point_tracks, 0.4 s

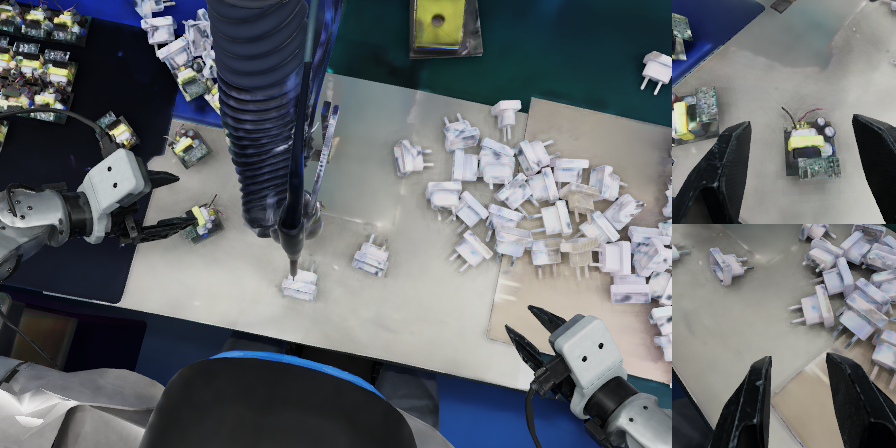R 206 108 615, -48 -52 71, 81 -57 12, 28. L -189 -28 675, 76 -16 64, 41 87 -28, 54. Camera 718, 0 -21 -98
0: (613.9, 404.8, 0.531)
1: (506.7, 335.7, 0.613)
2: (540.2, 309.8, 0.618)
10: (74.2, 214.9, 0.599)
11: (189.4, 227.0, 0.665)
12: (169.0, 174.8, 0.686)

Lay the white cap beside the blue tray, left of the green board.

0: (613.9, 404.8, 0.531)
1: (506.6, 335.8, 0.613)
2: (540.0, 309.8, 0.618)
10: (73.0, 260.8, 0.601)
11: (189.9, 278.9, 0.647)
12: (181.6, 225.5, 0.668)
